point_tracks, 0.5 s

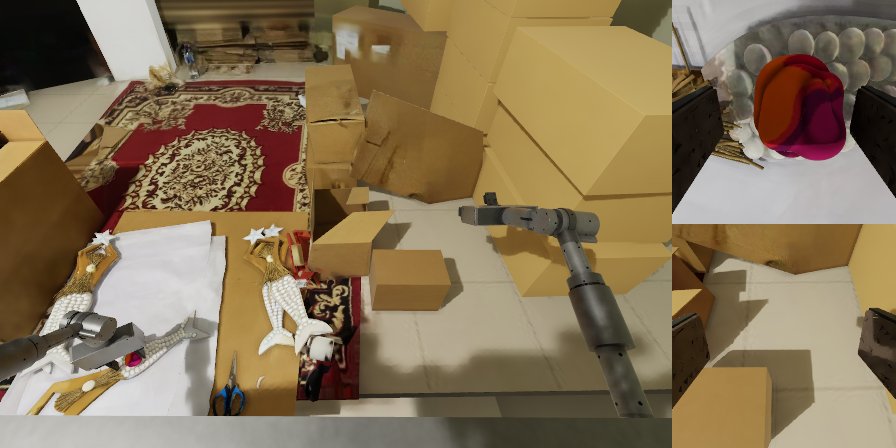R 401 -35 914, -1 -10 99, 100 -2 1, 78. L -622 407 963, -7 62 78, 87 -34 35, 64. Base. Camera 1048, 1 -68 -73
0: (497.8, 214.7, 0.795)
1: (459.3, 211.9, 0.914)
2: (493.4, 211.2, 0.914)
10: (109.9, 346.5, 0.869)
11: (144.4, 352.5, 0.978)
12: (113.7, 366.2, 0.949)
base: (0.000, 0.000, 0.000)

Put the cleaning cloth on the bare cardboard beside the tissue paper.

0: (497.9, 214.8, 0.795)
1: (459.4, 211.9, 0.914)
2: (493.5, 211.2, 0.914)
10: (111.7, 347.7, 0.876)
11: (140.1, 356.0, 0.979)
12: (121.3, 364.5, 0.961)
